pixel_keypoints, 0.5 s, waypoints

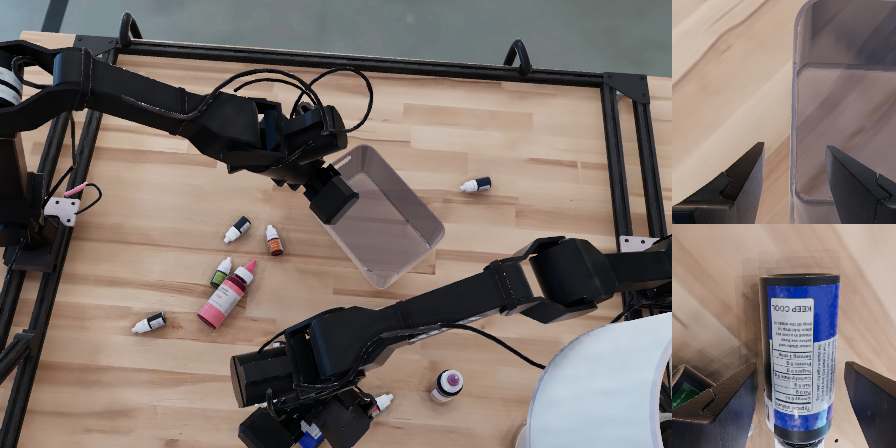R -56 266 845, -23 62 75, -64 48 -59, 42. L -20 -75 942, 40 8 91, 63 70 -34, 31. Camera 912, 1 -38 -92

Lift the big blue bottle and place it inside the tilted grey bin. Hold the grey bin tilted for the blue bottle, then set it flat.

R476737507463785491454799521 L453408507493434512486421501
